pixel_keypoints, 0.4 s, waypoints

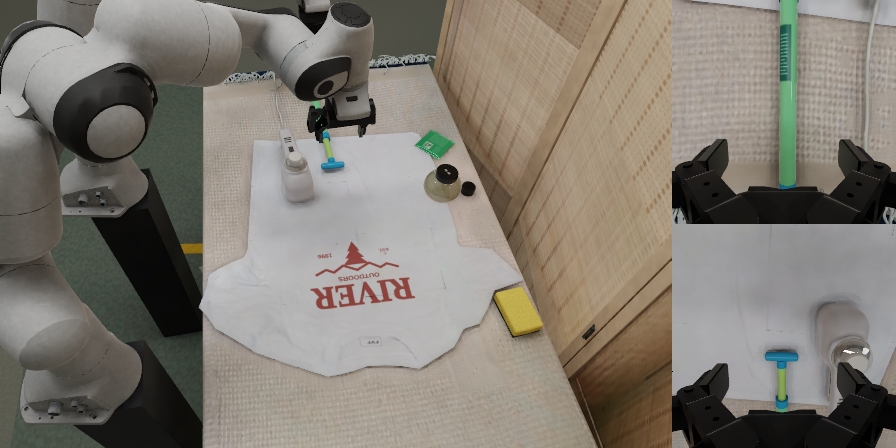R 9 -198 1126, -5 46 89, -98 15 -13, 85. L -58 -463 1406, 2 73 69, -98 15 -14, 85. Camera 995, 1 -60 -80

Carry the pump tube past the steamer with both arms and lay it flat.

done
